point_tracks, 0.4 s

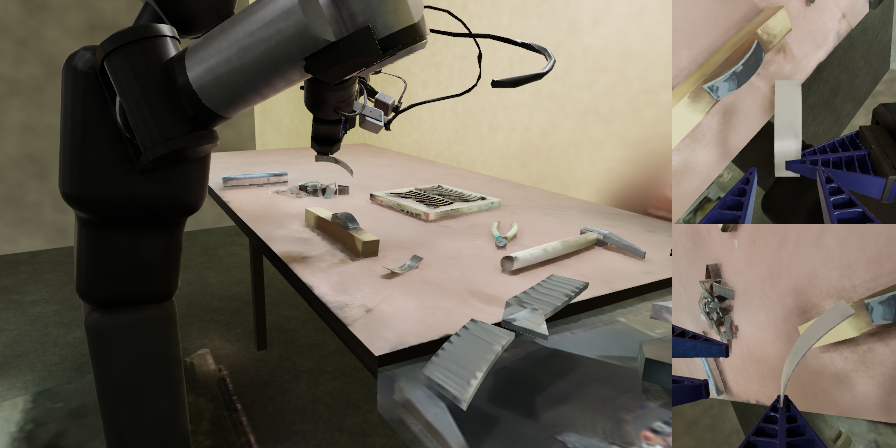R -26 -137 963, -1 46 89, -3 89 -46, 1. L 3 -173 992, -11 88 -46, 1 -46 -89, 41. Camera 328, 0 -95 -30
0: (322.4, 117.4, 0.857)
1: (323.4, 152.3, 0.968)
2: (323.0, 160.8, 0.958)
10: (343.2, 97.9, 1.047)
11: (337.8, 132.2, 0.965)
12: (337.3, 150.2, 1.019)

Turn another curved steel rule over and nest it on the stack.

0: (319.8, 115.3, 0.858)
1: (321.0, 152.8, 0.967)
2: (320.5, 160.6, 0.957)
10: (341.2, 101.1, 1.050)
11: (335.4, 133.1, 0.964)
12: (335.0, 152.2, 1.017)
